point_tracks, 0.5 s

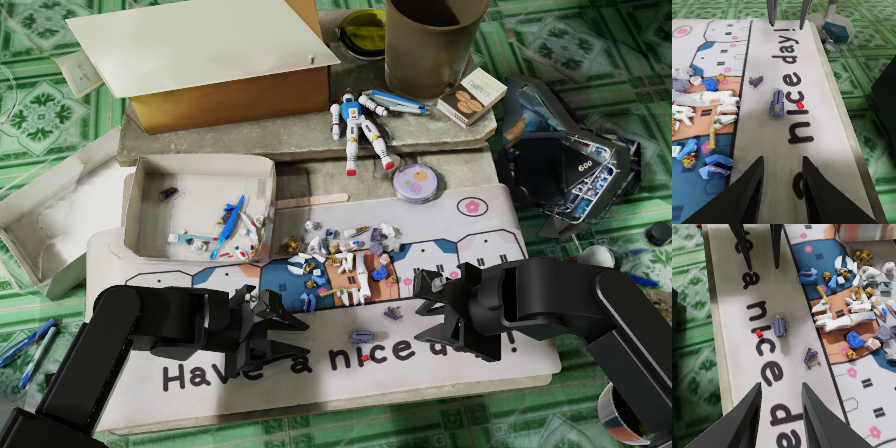R 111 125 739, -63 30 72, 12 -88 47, 30. L -47 150 771, 86 21 47, 6 86 -50, 30. Camera 787, 0 -47 -88
0: (505.4, 305.4, 0.652)
1: (424.0, 344.3, 0.727)
2: (425.9, 305.7, 0.750)
10: (211.6, 327.3, 0.715)
11: (300.5, 358.3, 0.759)
12: (299.4, 321.1, 0.784)

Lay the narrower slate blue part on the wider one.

0: (505.4, 305.4, 0.652)
1: (423.9, 344.7, 0.727)
2: (425.9, 305.3, 0.751)
10: (214.4, 316.4, 0.704)
11: (305.1, 348.2, 0.746)
12: (304.2, 309.0, 0.771)
